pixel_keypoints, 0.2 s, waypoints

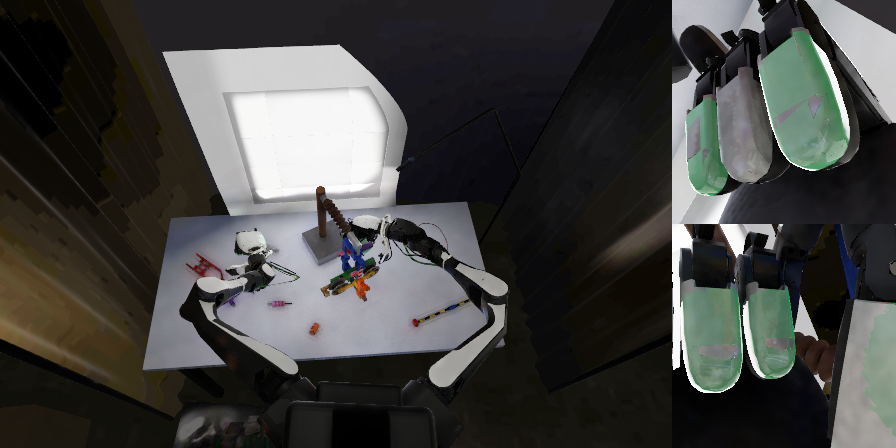R 40 87 1301, -85 51 -13, 49 68 -54, 13, tips 45 96 71, 49 57 76, 24 79 11, 36 79 -5, 51 78 -21. L -308 112 1420, 1 27 96, -40 -88 25, 42, tips 21 -110 69, 21 -40 72, 16 -78 7, 32 -76 -5, 50 -74 -17. Camera 1306, 0 -56 -83

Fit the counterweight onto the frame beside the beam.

R542510499510533496513540502t500500500i500499500 L408533502412530502419557501t500501500i500499500
